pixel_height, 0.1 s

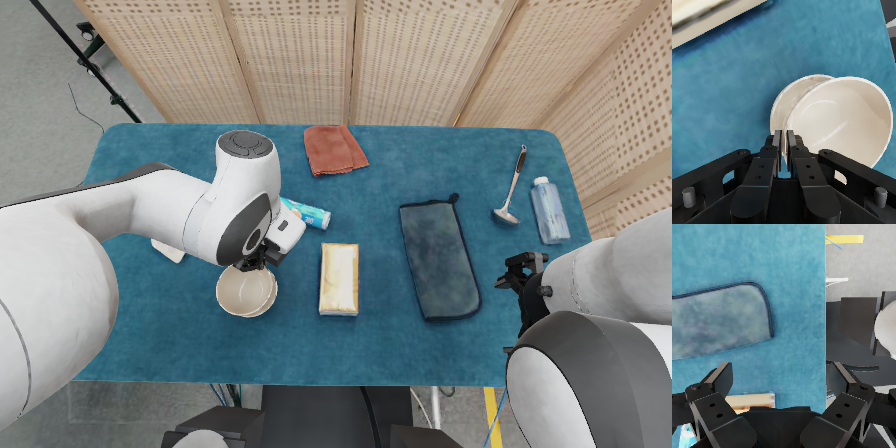R 253 465 41, 1 100 -4, -7 -3 -100, 85. L -162 644 171, -14 96 -23, -48 -27 -84, 5. Camera 763, 0 93 37, 100 0 0

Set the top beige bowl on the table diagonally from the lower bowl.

L261261117500500499495
